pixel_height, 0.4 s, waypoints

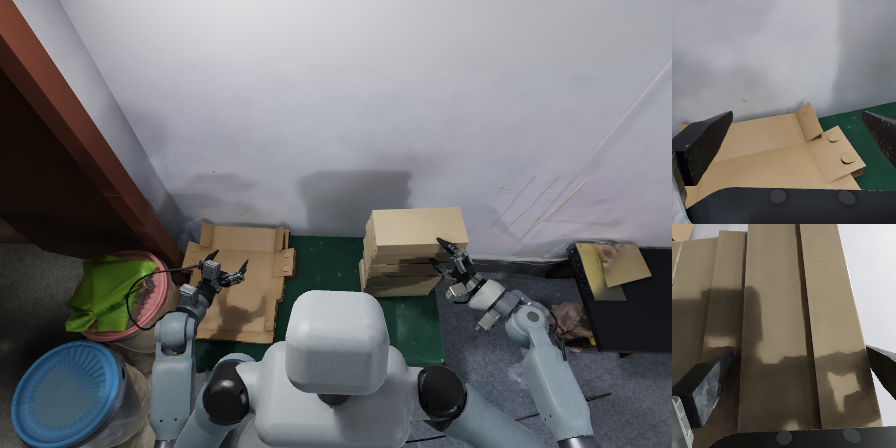R 280 922 510, -69 -1 73, 1 -100 0, 100. L -298 1090 570, 31 29 91, 95 -1 -32, 101. Camera 1606, 2 85 53, 100 -2 0

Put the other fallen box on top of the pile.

R432256692500500500501
